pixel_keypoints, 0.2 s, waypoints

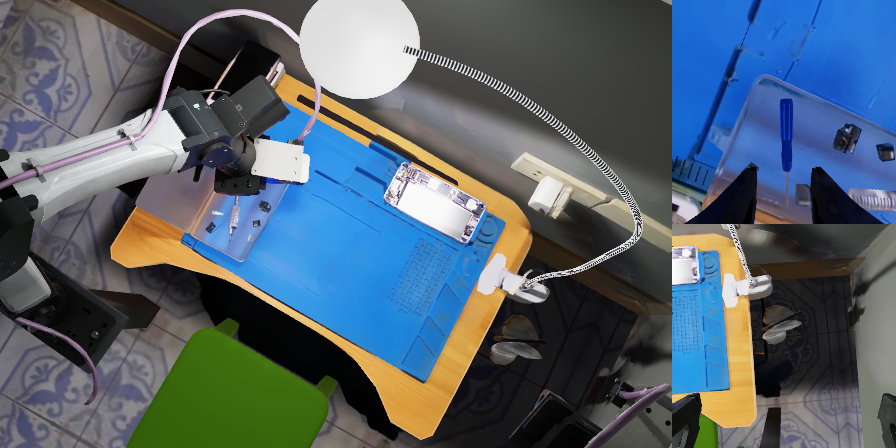R 265 215 651, 26 -24 93, 83 55 -9, 90. L -120 -80 938, 20 16 97, -7 99 -15, 27. Camera 975, 0 -15 -99

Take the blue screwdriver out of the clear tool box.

L398401525424451522426412522
